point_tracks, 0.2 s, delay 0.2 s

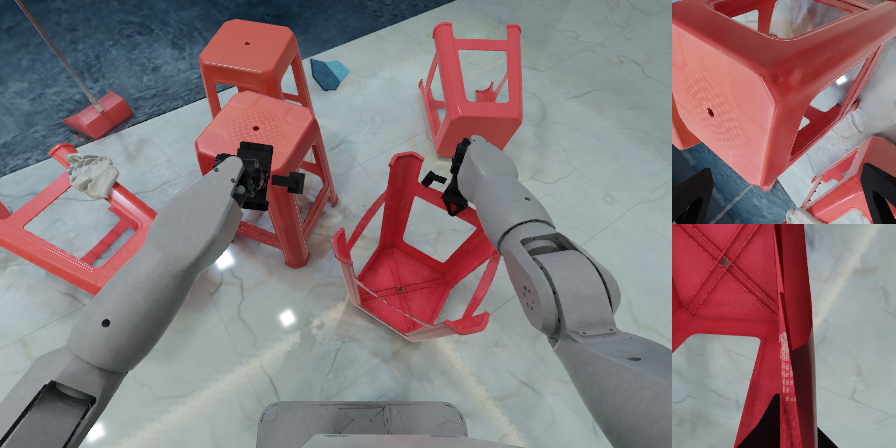R 340 -36 974, 4 64 77, 55 -65 52, 5. L -174 -106 749, -6 -13 99, -13 98 12, 90. Base. Camera 1169, 0 -50 -87
0: (462.5, 181.6, 0.882)
1: (450.4, 214.6, 0.967)
2: (453.6, 209.2, 0.980)
10: (248.6, 176.3, 0.630)
11: (256.4, 201.3, 0.755)
12: (261.7, 152.5, 0.742)
base: (0.000, 0.000, 0.000)

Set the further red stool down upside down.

0: (461.8, 180.8, 0.879)
1: (446.4, 219.0, 0.951)
2: (454.5, 205.4, 0.987)
10: (248.2, 176.5, 0.630)
11: (256.2, 200.9, 0.756)
12: (261.3, 152.3, 0.742)
